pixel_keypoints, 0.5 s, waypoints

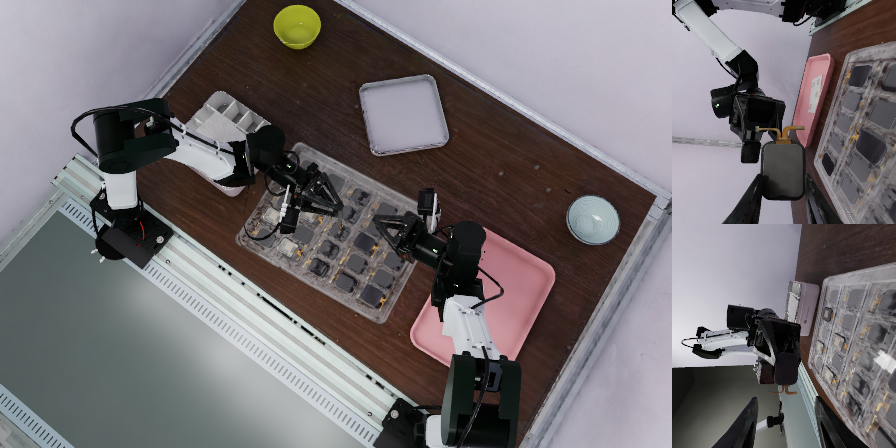R 87 -1 1051, -83 -46 32, 21 28 94, 45. L 0 -31 1081, 81 58 -7, -18 37 91, 33. Camera 1175, 0 -28 -96

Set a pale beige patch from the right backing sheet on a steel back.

R618570481561537535574549512 L446442484493493502501475520
